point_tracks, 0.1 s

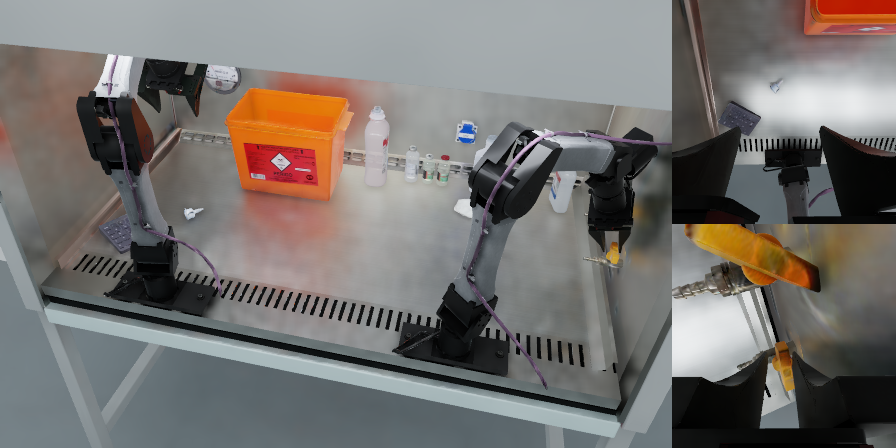R 564 41 1167, 42 57 70, 85 3 -52, 27. L -348 -257 1255, 12 39 91, 97 14 -19, 87. Camera 907, 0 -77 -64
0: (606.9, 209.2, 1.083)
1: (599.4, 243.5, 1.179)
2: (624.5, 244.5, 1.155)
10: (155.4, 72.1, 1.145)
11: (200.2, 109.3, 1.245)
12: (155.3, 104.5, 1.265)

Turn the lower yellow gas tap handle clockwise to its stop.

0: (608.3, 194.9, 1.063)
1: (602.2, 230.3, 1.160)
2: (627.6, 229.5, 1.136)
10: (155.4, 72.1, 1.145)
11: (200.2, 109.3, 1.245)
12: (155.3, 104.4, 1.265)
